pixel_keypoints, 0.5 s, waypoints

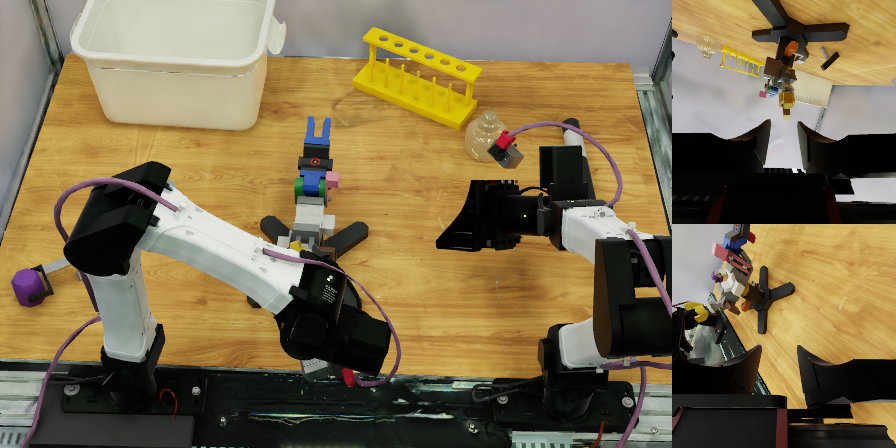R 180 19 1405, -78 -3 63, 63 -4 78, 53. L -49 54 1283, 0 -25 97, -95 30 8, 42. Camera 1199, 0 -64 -77

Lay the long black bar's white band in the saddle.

R724515506646503526682498516 L460600501439568500484547501
